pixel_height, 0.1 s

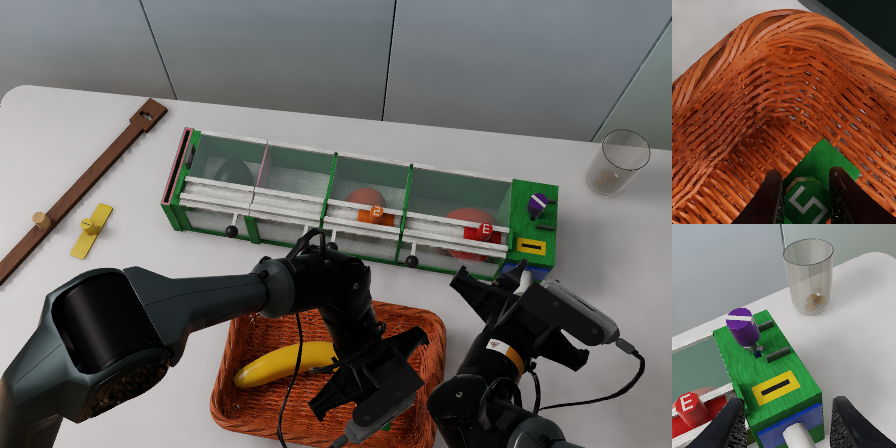R 232 750 268, 46 44 77, 82 14 -56, 36. L 61 876 144, 28 87 -41, -82 -2 -58, 17. Camera 939, 0 91 41, 100 0 0

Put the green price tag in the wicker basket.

R535280189500500500501 L387408051500500499493
